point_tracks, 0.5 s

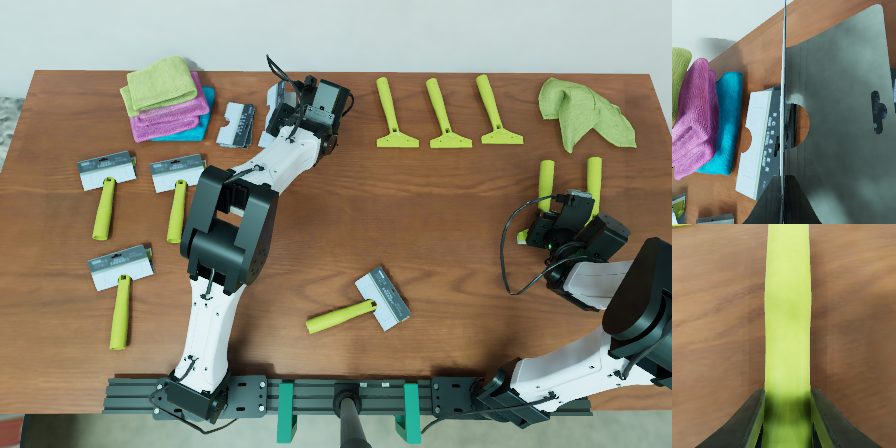R 456 -22 826, 15 -55 82, 98 20 -4, 23. L -129 -228 826, -56 -41 72, 70 24 68, 1. Camera 794, 1 -34 -94
0: (564.1, 247.0, 0.728)
1: (535.2, 212.2, 0.827)
2: (554.7, 216.1, 0.826)
10: (304.6, 132.1, 0.740)
11: (280.8, 121.3, 0.833)
12: (273.0, 117.2, 0.819)

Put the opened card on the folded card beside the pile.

0: (567.8, 242.4, 0.720)
1: (544.1, 206.8, 0.816)
2: (553.5, 208.4, 0.815)
10: (306.3, 136.0, 0.745)
11: (282.7, 125.2, 0.839)
12: (275.4, 121.3, 0.826)
